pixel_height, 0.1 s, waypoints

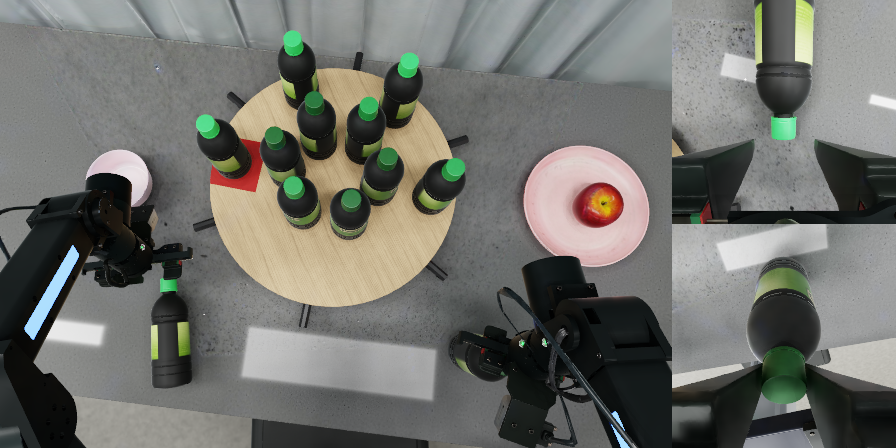R 228 646 -84, -9 96 -26, 95 0 -33, 28. L -318 772 47, 3 97 -25, -99 0 -12, 57. Camera 853, -1 98 18, 100 1 0

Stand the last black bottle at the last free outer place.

R501366207499499500472 L158280080499500500501
